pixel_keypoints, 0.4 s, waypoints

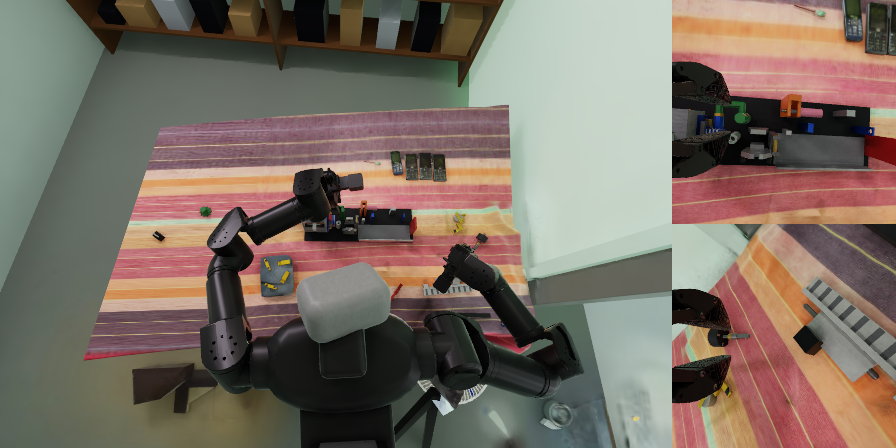R 486 110 1206, 45 1 89, -75 -53 39, 29. L 11 -66 1200, 28 27 92, 3 96 -29, 29. Camera 1286, -2 -30 -96

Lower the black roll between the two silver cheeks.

R630544506639545504629537502 L493456500503485498503462501
